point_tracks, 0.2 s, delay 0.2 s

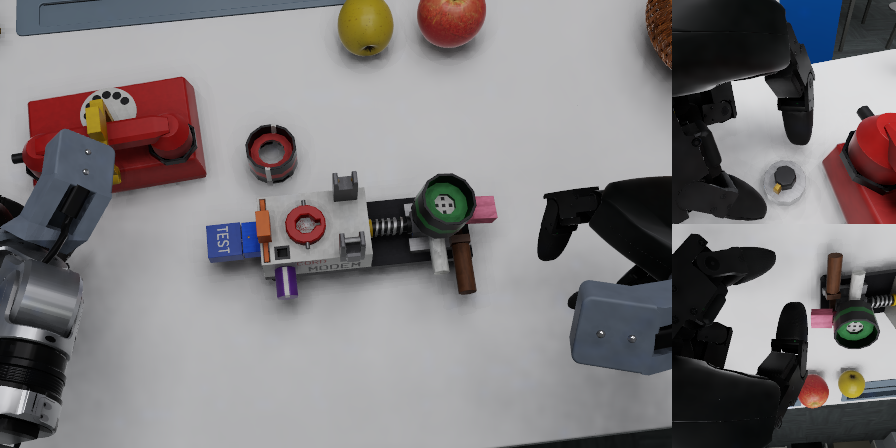R 188 40 678, -35 44 83, -47 -85 25, 32, tips 4 63 128, 2 103 123, -41 42 60. L -279 5 784, 21 5 98, 80 56 -21, 48, tips 3 -55 120, -1 -117 127, -40 -49 61. Camera 776, 0 -34 -94
0: (666.1, 206.8, 0.579)
1: (583.1, 300.7, 0.672)
2: (549.2, 246.0, 0.684)
3: (0.004, 0.063, 0.128)
4: (0.002, 0.103, 0.123)
5: (-0.041, 0.042, 0.060)
10: (-42.1, 221.9, 0.667)
11: (67.7, 249.1, 0.777)
12: (15.6, 208.8, 0.791)
13: (0.003, -0.055, 0.120)
14: (-0.001, -0.117, 0.127)
15: (-0.040, -0.049, 0.061)

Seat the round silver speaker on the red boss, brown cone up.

0: (666.4, 207.1, 0.579)
1: (585.4, 304.4, 0.671)
2: (547.3, 242.8, 0.685)
3: (0.004, 0.064, 0.128)
4: (0.003, 0.102, 0.123)
10: (-32.6, 224.8, 0.679)
11: (76.7, 252.8, 0.789)
12: (20.4, 209.3, 0.804)
13: (0.003, -0.056, 0.120)
